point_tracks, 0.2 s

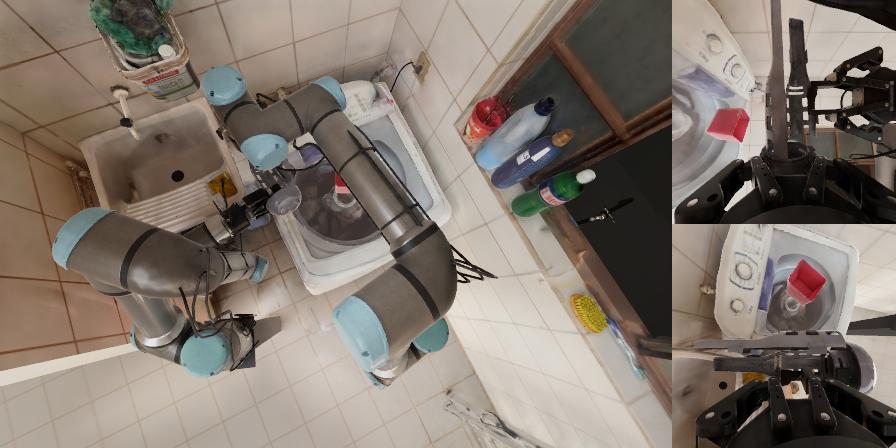R -213 -170 852, -3 27 96, 59 78 -20, 36. L -161 -91 881, 82 -54 19, 5 -25 -97, 65. Camera 993, 5 -25 -97
0: (248.7, 139.7, 0.736)
1: (253.7, 155.4, 0.857)
2: (264.6, 170.4, 0.846)
10: (243.2, 214.8, 0.858)
11: (277.9, 186.8, 0.840)
12: (281.6, 197.3, 0.922)

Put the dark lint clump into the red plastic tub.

0: (247.7, 135.0, 0.717)
1: (256.6, 156.5, 0.834)
2: (260.6, 162.0, 0.830)
10: (243.2, 214.8, 0.858)
11: (278.9, 189.5, 0.859)
12: (280.8, 194.9, 0.902)
